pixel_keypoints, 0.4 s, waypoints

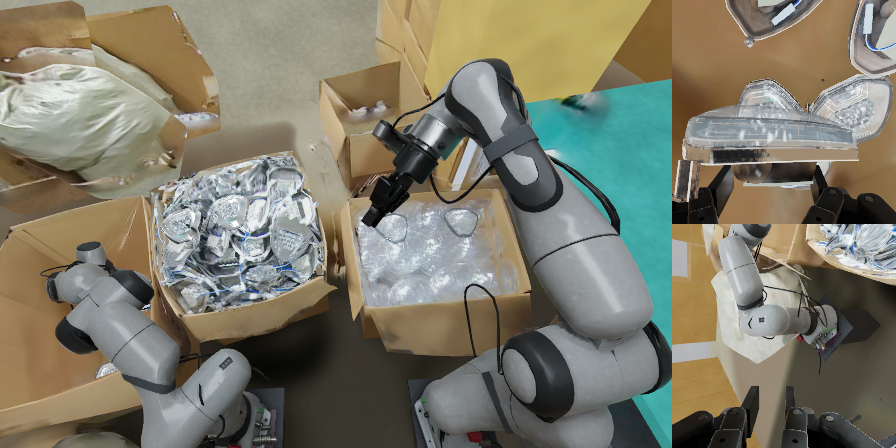R 72 -9 729, -58 79 20, 45 10 89, 25. L -877 356 1387, -15 81 57, 95 28 -15, 67. Camera 1551, -3 -54 -84

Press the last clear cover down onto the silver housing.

R572422500530491497540495504 L286618541297652540287644540
